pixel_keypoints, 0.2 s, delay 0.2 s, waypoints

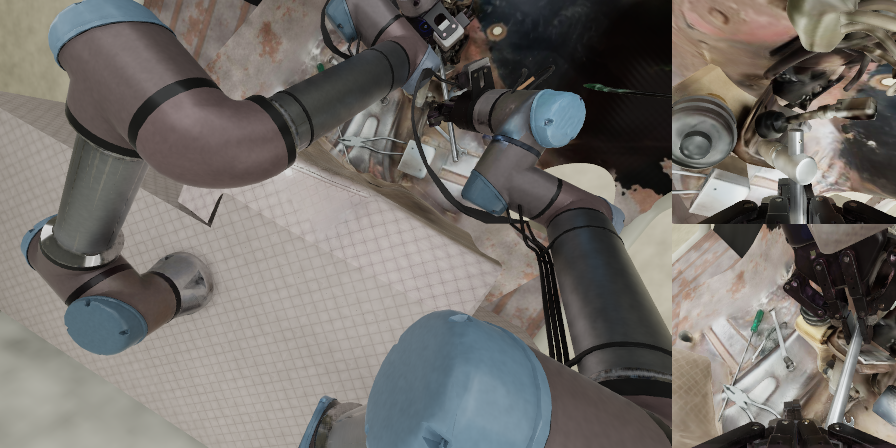R 225 -268 702, -29 -39 87, 89 -45 10, 0. L 250 -389 732, 51 24 82, 86 -15 -49, 13. Camera 1105, -22 19 -96

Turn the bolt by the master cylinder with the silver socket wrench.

R633328504592328504603321505 L590198500609255505600260497
